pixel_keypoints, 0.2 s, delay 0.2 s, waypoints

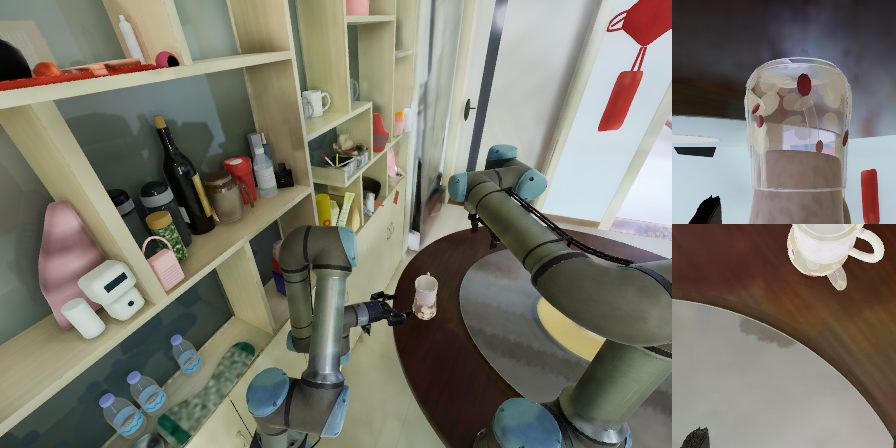R 503 56 978, 9 83 54, -28 -50 82, 88. L 254 305 1085, 91 -8 42, -40 -47 79, 87. Camera 977, -9 -83 -55

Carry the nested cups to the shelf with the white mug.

R653479500 L547627510564603510581632511
